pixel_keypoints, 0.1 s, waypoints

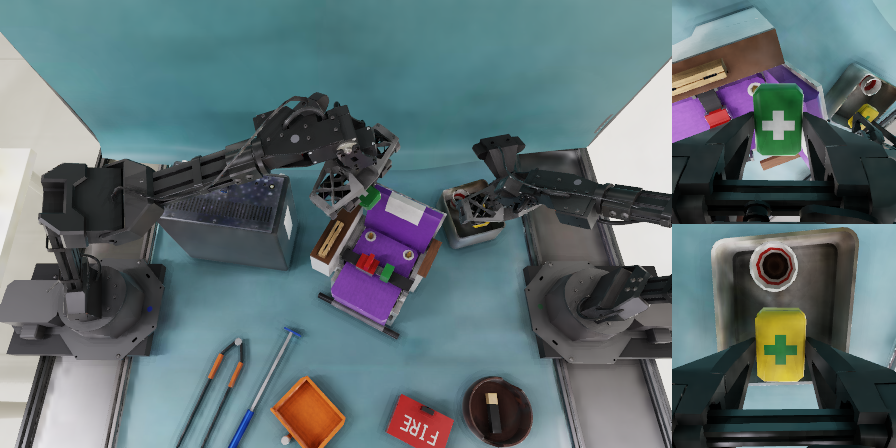R 304 -26 859, -8 15 99, 97 -20 11, 35. L 42 -56 680, 16 25 95, 68 -73 7, 36. Camera 860, 0 -42 -91

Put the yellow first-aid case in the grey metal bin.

R664479545630498540648492538 L520517507527535508509560501
